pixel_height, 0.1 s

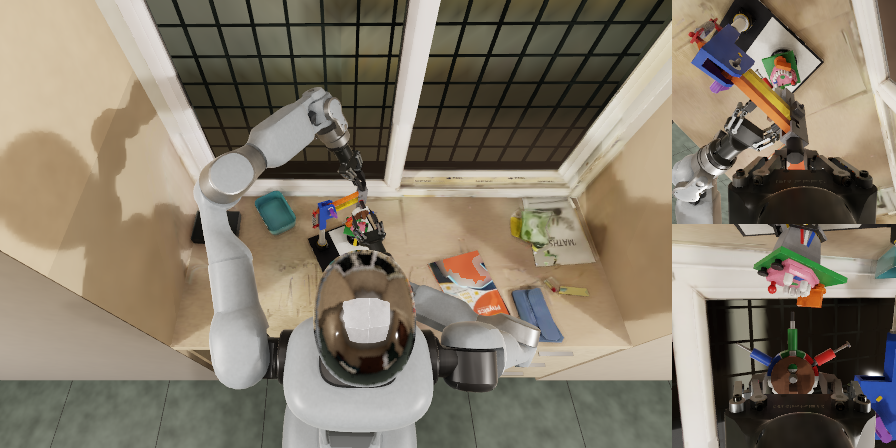R 66 1105 687, -33 -3 94, -94 -3 -33, 60. L 65 973 709, 42 89 -19, 43 -1 90, 20. Camera 1309, -2 86 50, 100 2 0

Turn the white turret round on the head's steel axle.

R361213204500500500459 L362186336500500500480
